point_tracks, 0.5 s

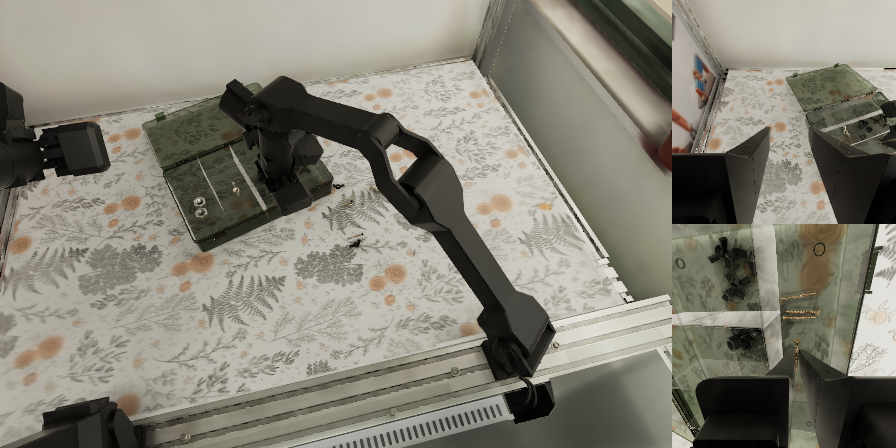R -118 -73 836, -12 43 89, 46 82 -34, 2. L -390 -97 578, -16 -25 95, 98 -17 12, 35. Camera 716, 0 -54 -84
0: (276.2, 151.9, 0.729)
1: (274.2, 182.9, 0.840)
2: (278.8, 191.8, 0.833)
10: (-2.2, 163.3, 0.463)
11: (72.1, 150.0, 0.581)
12: (29.4, 156.1, 0.575)

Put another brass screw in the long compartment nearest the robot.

0: (277.8, 160.4, 0.749)
1: (276.0, 190.0, 0.860)
2: (280.1, 197.9, 0.853)
10: (-2.2, 163.2, 0.463)
11: (72.1, 150.0, 0.581)
12: (29.6, 156.1, 0.575)
